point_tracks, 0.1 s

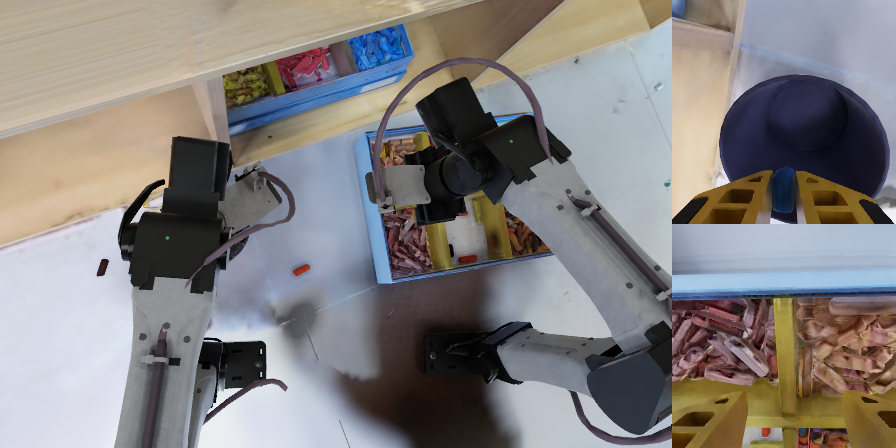R 121 -45 723, -26 13 96, -18 -98 8, 46. L -173 -3 652, -16 -10 98, 55 82 17, 10. Camera 794, 18 -12 -98
0: (454.8, 176.4, 0.608)
1: (419.8, 215.5, 0.721)
2: (411.4, 172.8, 0.726)
10: (198.8, 231.6, 0.534)
11: (216.5, 230.6, 0.655)
12: (203.4, 212.6, 0.650)

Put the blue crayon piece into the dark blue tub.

0: (454.8, 176.6, 0.608)
1: (419.7, 215.6, 0.721)
2: (411.4, 172.9, 0.726)
10: (199.6, 231.8, 0.546)
11: (214.5, 227.8, 0.666)
12: (205.9, 216.1, 0.663)
